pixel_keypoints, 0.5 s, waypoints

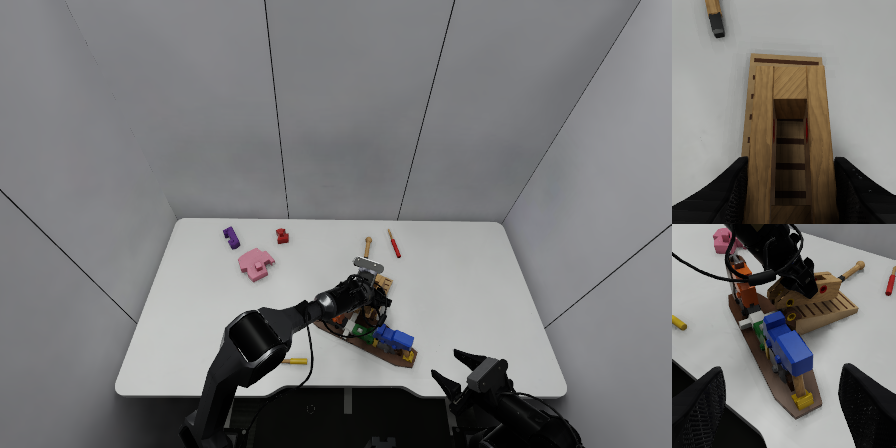R 239 300 735, -56 -27 78, 79 -46 41, 62. L 97 197 981, 29 18 94, 90 28 -33, 44. Camera 970, 2 -63 -77

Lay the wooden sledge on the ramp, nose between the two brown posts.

R663767499597730497624691501 L528608500537607511530602495
